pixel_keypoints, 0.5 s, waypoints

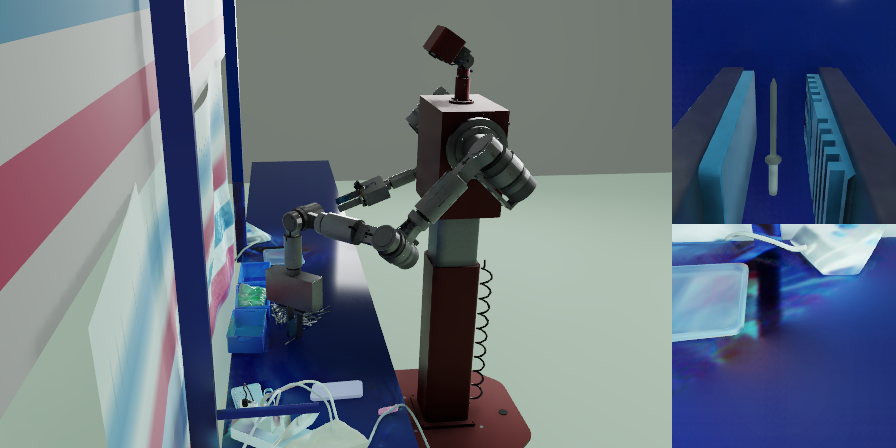R 17 -67 2291, -92 38 4, -9 -31 95, 74. L -105 276 1713, 0 94 34, 83 19 -52, 15. Camera 866, 0 -94 -34

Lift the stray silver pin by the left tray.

R537451500 L458600501464666502455661500
